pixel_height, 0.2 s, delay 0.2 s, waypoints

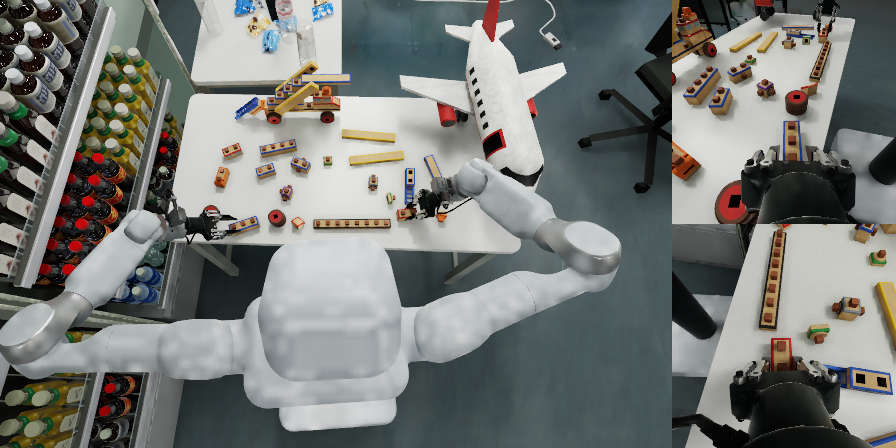R 224 1200 439, -50 87 -5, -11 0 99, 32. L -330 1170 393, 66 71 24, 33 1 -94, 41. Camera 1216, -1 95 32, 100 1 0

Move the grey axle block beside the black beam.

R406216014500500500510 L236225046500500500499
